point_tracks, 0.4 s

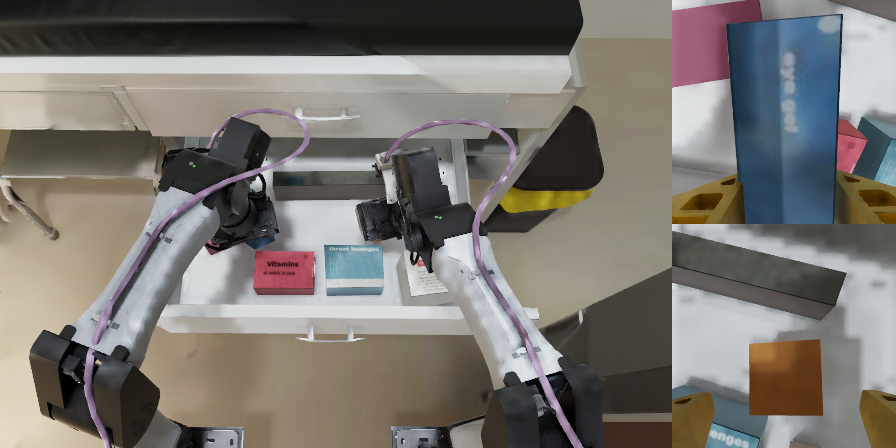R 94 -25 851, -17 -14 98, 96 -27 13, 75. L -134 10 809, 6 25 97, 95 -30 2, 37. Camera 920, 1 -36 -93
0: (414.9, 218.3, 0.734)
1: (365.0, 216.6, 0.845)
2: (418.4, 201.7, 0.857)
10: (232.3, 210.1, 0.693)
11: (268.8, 225.2, 0.810)
12: (234.5, 235.9, 0.809)

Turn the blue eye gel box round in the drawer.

0: (414.4, 218.2, 0.733)
1: (365.4, 217.6, 0.845)
2: (418.3, 202.4, 0.857)
10: (230.2, 213.6, 0.692)
11: (237.3, 239.7, 0.805)
12: (230.6, 250.0, 0.797)
